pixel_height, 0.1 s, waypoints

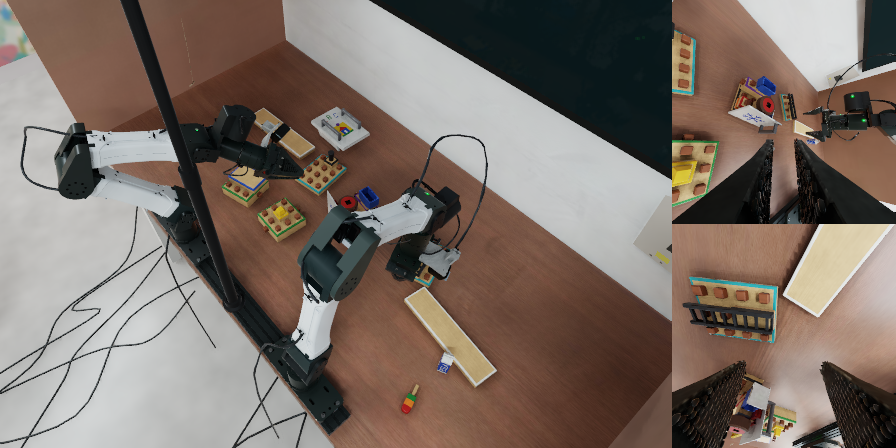R 168 967 586, -4 99 12, -46 9 -88, 79. L -94 855 774, 88 47 -3, 40 -79 -47, 24. Camera 1070, 0 81 59, 100 0 0

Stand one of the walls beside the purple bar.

R420285080502530514501 L296172215500500500501
